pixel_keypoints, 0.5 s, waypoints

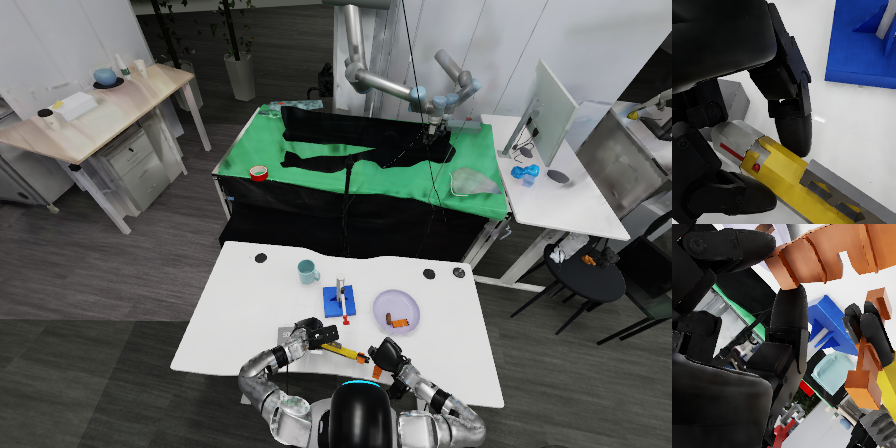R 167 458 1024, 10 21 97, -93 -32 17, 23, tips -9 69 131, -7 101 128, -48 45 62. L -54 432 1052, 33 83 46, -22 54 -81, 27, tips 5 -71 131, 6 -103 130, -40 -46 63. Camera 1163, 2 -66 -75

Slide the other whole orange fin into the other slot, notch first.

R545708496546693500540691496i500500500 L473644500485681511486674490t500500500i500500500
